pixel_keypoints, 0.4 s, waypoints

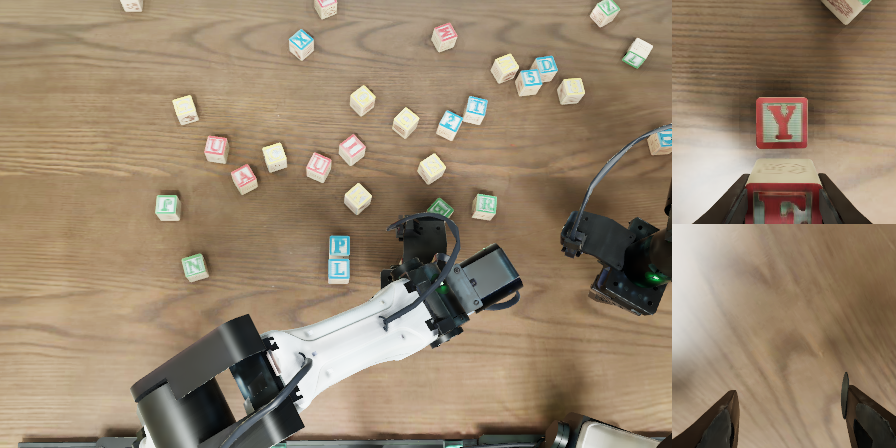R 354 73 826, -10 29 95, 50 -82 30, 48. L 110 81 859, 3 -8 100, 100 -2 -3, 29. Camera 900, 3 -32 -95

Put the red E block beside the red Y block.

R820551500756617499777548501 L589619529588598527564599524
